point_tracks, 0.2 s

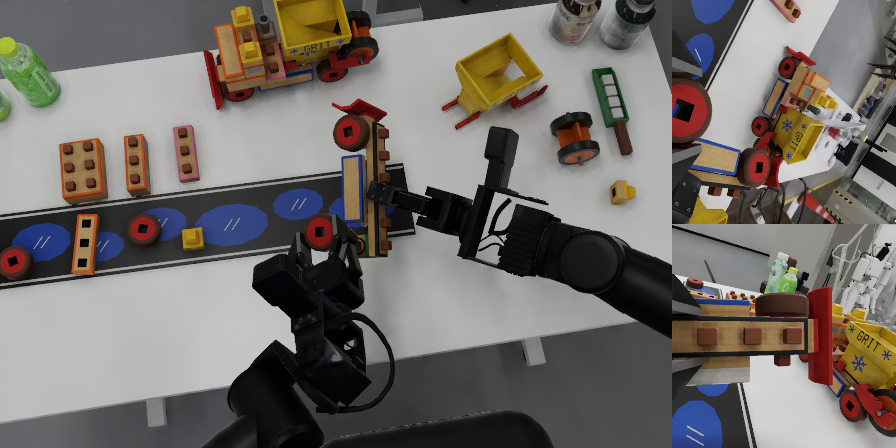R 67 -43 1032, -83 -28 49, 49 8 87, 31. L -20 13 982, -8 -73 68, 84 -41 -35, 51. Camera 1113, 0 -31 -95
0: (460.1, 216.6, 0.973)
1: (375.0, 191.4, 1.009)
2: (390.6, 195.7, 1.054)
10: (327.5, 305.5, 0.901)
11: (343.7, 222.8, 0.970)
12: (299.5, 244.2, 0.995)

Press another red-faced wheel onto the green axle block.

0: (460.1, 216.6, 0.973)
1: (379.9, 192.8, 1.023)
2: (385.9, 194.4, 1.040)
10: (335.7, 312.3, 0.897)
11: (341.2, 234.1, 0.971)
12: (322.7, 243.0, 0.983)
